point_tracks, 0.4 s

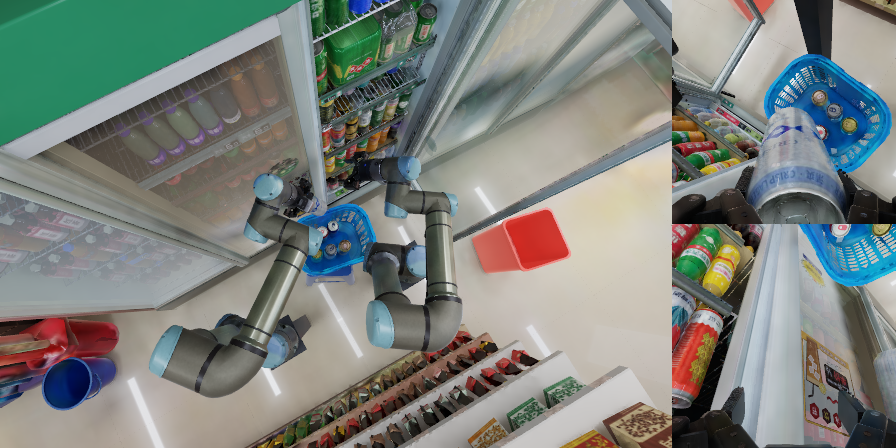R 26 -197 1267, -66 -8 75, -29 94 -16, 77. L -112 -82 1230, 26 7 96, -46 89 6, 65. Camera 2397, 0 -21 -98
0: (366.3, 170.2, 1.177)
1: (346.8, 159.7, 1.275)
2: (339.3, 183.4, 1.260)
10: (292.5, 196.5, 1.114)
11: (299.9, 211.7, 1.232)
12: (310.5, 190.9, 1.227)

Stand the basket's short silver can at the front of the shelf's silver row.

0: (350.0, 202.2, 1.151)
1: (333.8, 185.4, 1.246)
2: (325.0, 210.1, 1.243)
10: (292.5, 196.5, 1.114)
11: (302.4, 206.8, 1.231)
12: (308.0, 195.9, 1.229)
